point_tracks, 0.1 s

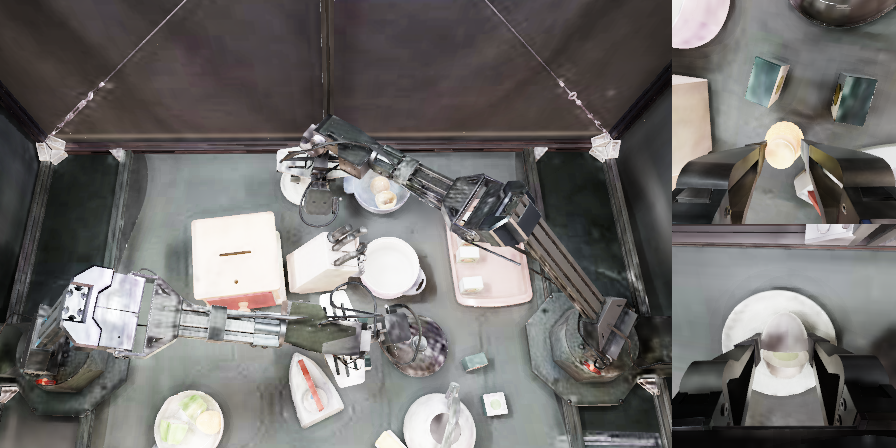R -59 -91 1138, -21 32 93, 98 3 21, 37. L -7 205 986, -5 19 98, 22 96 -17, 28. Camera 1036, 1 -38 -92
0: (318.0, 155.2, 1.027)
1: (294.1, 179.6, 1.132)
2: (321.1, 180.7, 1.144)
10: (335.7, 339.2, 0.868)
11: (335.0, 351.5, 0.982)
12: (329.2, 324.8, 0.990)

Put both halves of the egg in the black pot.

0: (318.4, 156.3, 1.028)
1: (303.2, 181.3, 1.137)
2: (312.8, 181.8, 1.141)
10: (334.7, 340.3, 0.883)
11: (333.3, 356.5, 0.995)
12: (325.7, 322.0, 1.006)
